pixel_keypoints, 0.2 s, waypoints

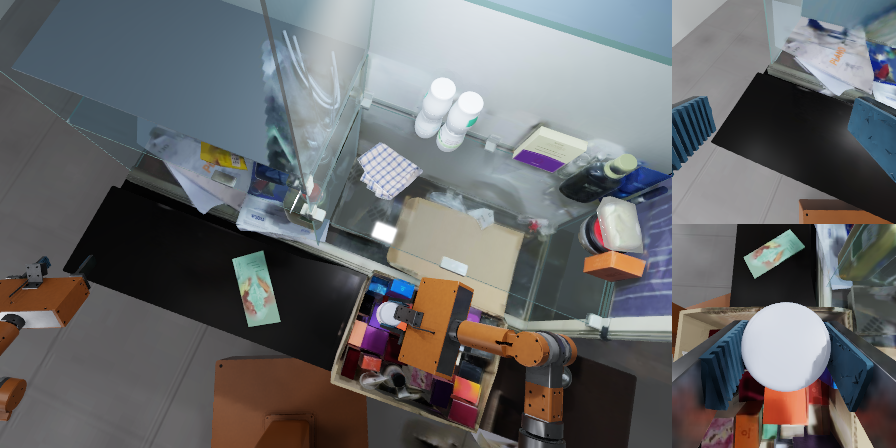R 114 183 770, -54 3 84, 33 -91 25, 45. L -564 83 800, -3 -54 84, 100 -3 1, 88. Base. Camera 1069, 0 -26 -97

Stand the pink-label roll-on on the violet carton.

R601652504554642511558628497 L196620500259558500207560500 B500500500
